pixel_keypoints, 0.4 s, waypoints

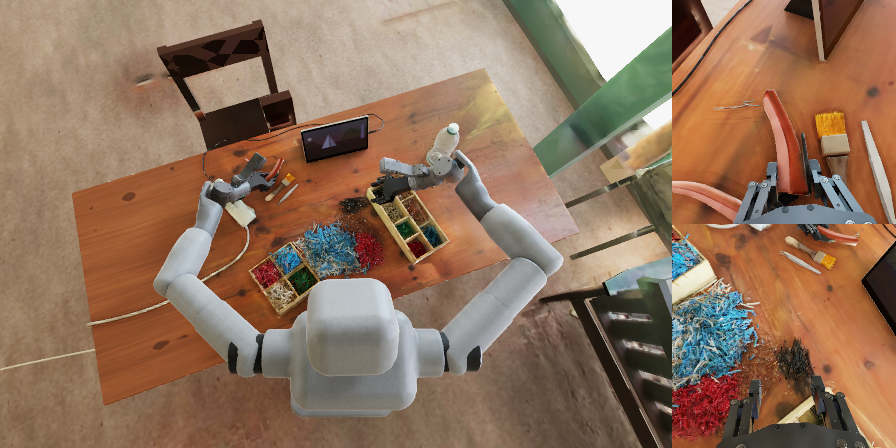R 126 -102 1177, -74 18 65, 5 -95 31, 48. L -249 -173 1363, 48 -33 81, 76 61 -20, 30. Camera 1271, 0 -31 -95

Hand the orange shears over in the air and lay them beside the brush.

R570439500538470499539437501 L413445506436435508431431503
